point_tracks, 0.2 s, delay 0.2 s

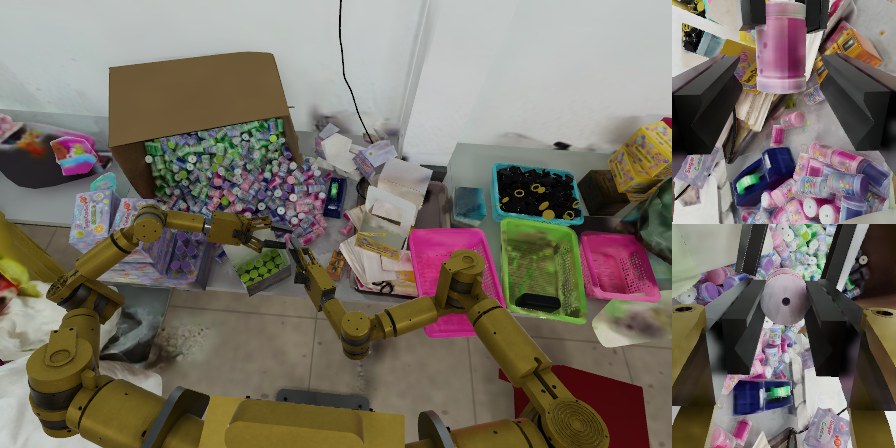R -125 66 1110, -46 -58 68, 16 -80 -58, 22. L -153 42 1129, 88 17 45, -38 82 42, 46. Camera 1243, 2 -49 -87
0: (310.6, 272.8, 1.028)
1: (293.4, 251.5, 1.122)
2: (294.7, 240.6, 1.097)
10: (246.9, 231.5, 1.075)
11: (282.3, 246.5, 1.143)
12: (289.3, 228.9, 1.115)

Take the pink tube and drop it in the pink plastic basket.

0: (313.0, 276.0, 1.018)
1: (295.8, 251.4, 1.104)
2: (296.4, 246.2, 1.093)
10: (242.6, 230.6, 1.069)
11: (278.4, 245.9, 1.138)
12: (285.5, 227.6, 1.109)
